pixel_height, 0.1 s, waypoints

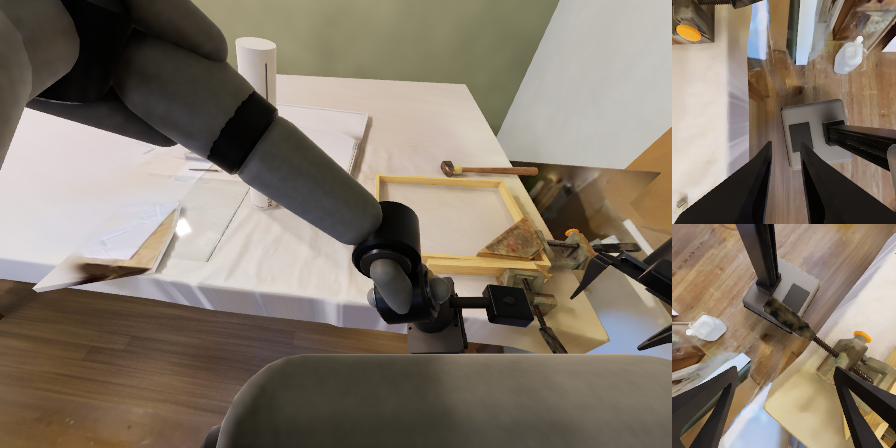R 418 390 188, -43 86 -26, -51 1 86, 89. L 173 414 161, 50 86 -8, -16 1 -99, 26. Base. Camera 495, 1 71 70, 100 -1 0

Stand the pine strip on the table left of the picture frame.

R609318105499501500500 L448340082501499500501 B520499505
